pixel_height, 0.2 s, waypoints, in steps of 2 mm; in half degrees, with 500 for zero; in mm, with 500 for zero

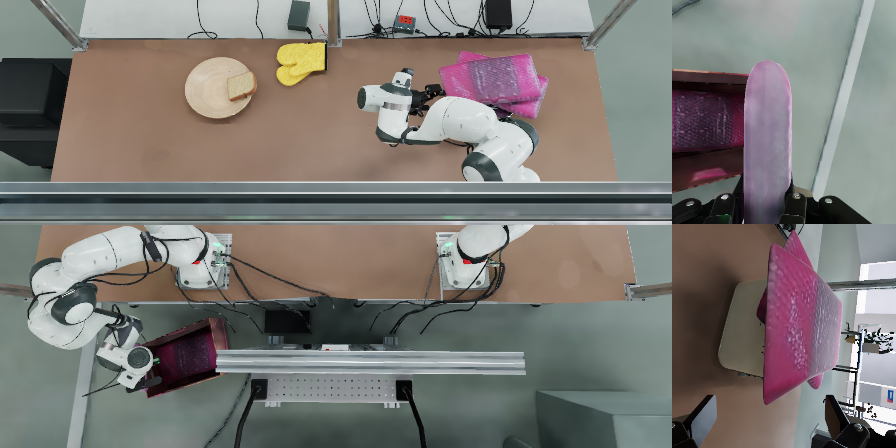R 374 1341 819, 84 46 28, 44 -89 14, 89. L -797 1753 -148, -39 91 -17, -86 -42 -28, 32. Camera 2358, 0 97 25, 100 0 0

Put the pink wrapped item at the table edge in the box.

R438101505502501492500 L144366292500500500469
